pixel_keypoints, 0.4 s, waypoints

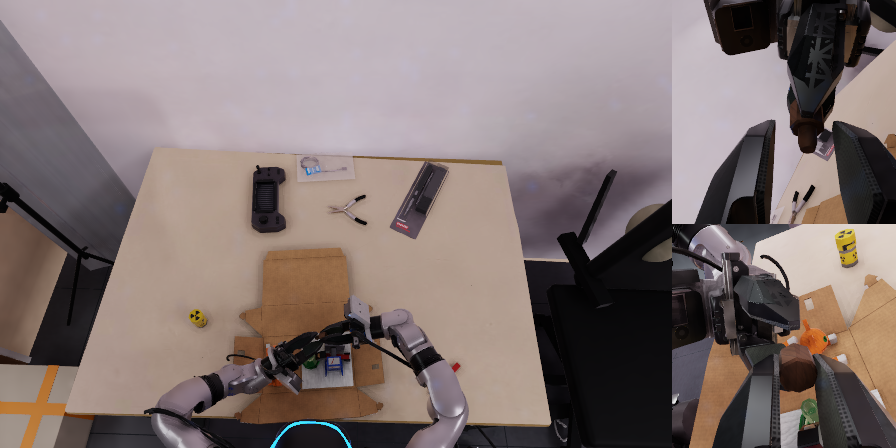R -24 250 936, -97 20 15, -1 -62 78, 17. L -44 258 936, 86 -52 2, 41 70 58, 28. Camera 1098, 2 -48 -87

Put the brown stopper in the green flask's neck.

R539651493488675512488664498 L415728496467698502457677500
